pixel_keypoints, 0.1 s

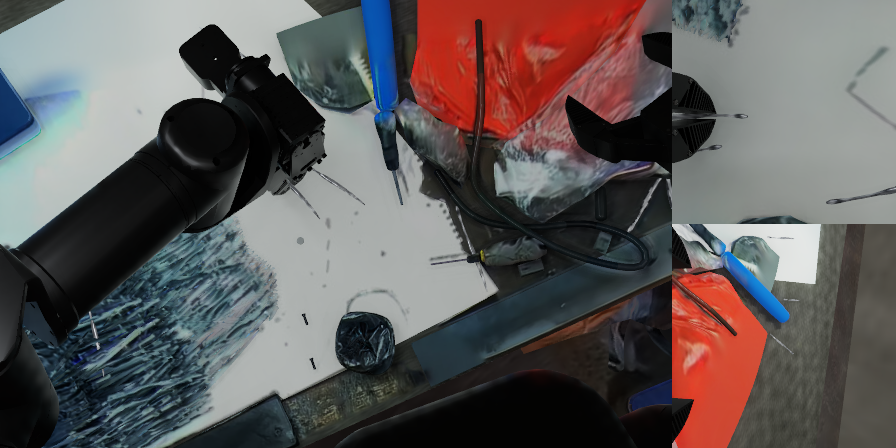R 258 -152 947, -51 -50 70, 78 -61 13, 94. L -58 -54 1099, 1 23 97, 76 -63 14, 4. Camera 1071, 0 -23 -97

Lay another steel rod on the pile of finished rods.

L443382500456423500443438500
